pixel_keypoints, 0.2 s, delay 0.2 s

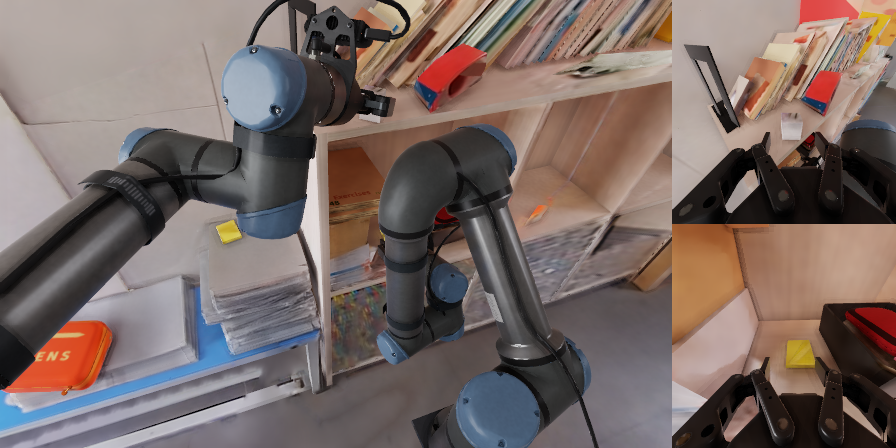R 170 47 1072, -26 -29 92, 96 -20 21, 69. L 44 -207 610, 38 -27 89, 91 29 -30, 69. Camera 993, 0 -72 -70

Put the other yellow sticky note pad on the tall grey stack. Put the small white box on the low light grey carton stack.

R574539532541523528571513529 L509313557558324547509309548
